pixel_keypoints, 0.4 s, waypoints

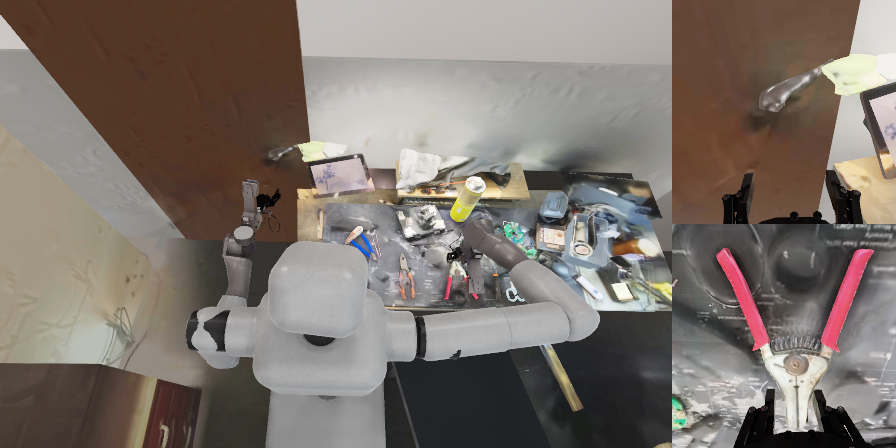R 420 129 1280, 3 37 93, -100 0 3, 36. L -249 -122 1327, 17 -68 72, 98 16 -8, 70. Camera 1217, 0 -48 -88

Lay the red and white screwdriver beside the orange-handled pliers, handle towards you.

R612525479608539485590533481
